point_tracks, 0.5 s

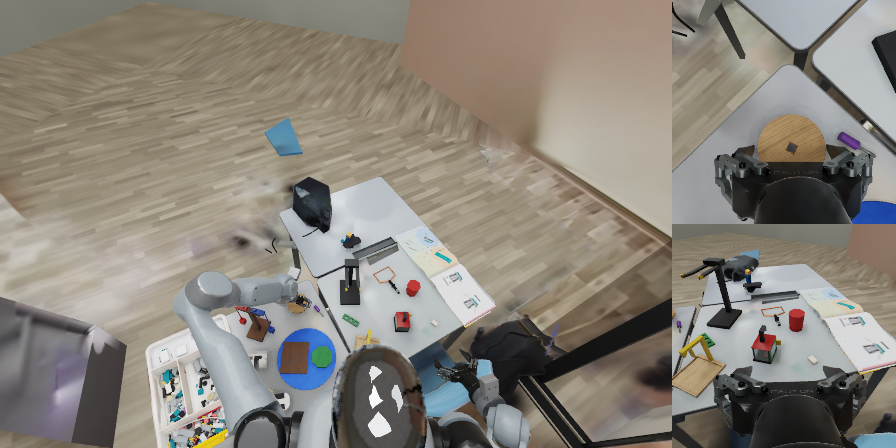R 385 451 1077, -20 -25 95, 97 -17 17, 101. L -169 349 1356, 6 43 90, 95 24 -18, 100. Camera 1292, 1 -64 -77
0: (466.9, 377.8, 0.963)
1: (430.2, 357.0, 1.067)
2: (461.8, 348.8, 1.087)
10: (292.4, 297.2, 1.248)
11: (310.3, 307.0, 1.345)
12: (285.0, 299.3, 1.367)

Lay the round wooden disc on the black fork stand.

10: (292.8, 297.9, 1.254)
11: (305.6, 306.0, 1.356)
12: (290.7, 301.4, 1.369)
